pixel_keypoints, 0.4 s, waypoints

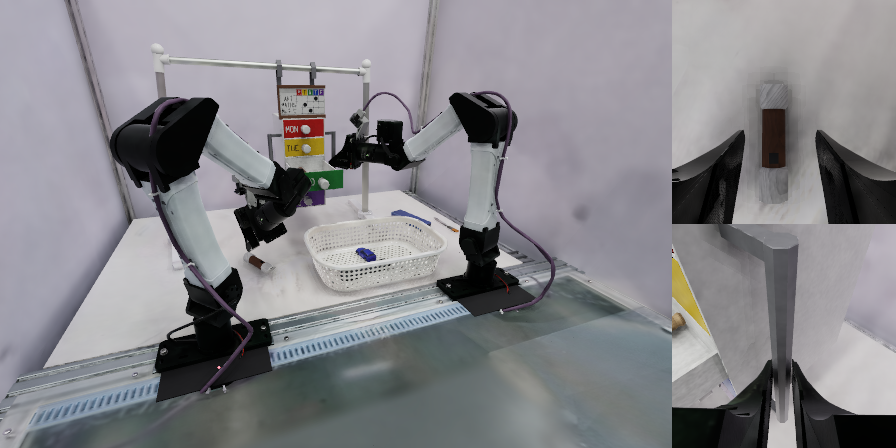R -7 -203 1003, -90 -19 40, 44 -36 82, 12. L -209 46 828, -59 29 75, 67 -35 66, 52. Camera 456, 0 -91 -40

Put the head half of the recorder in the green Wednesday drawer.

R533412500496406505499405495 L441514503433526504407542496
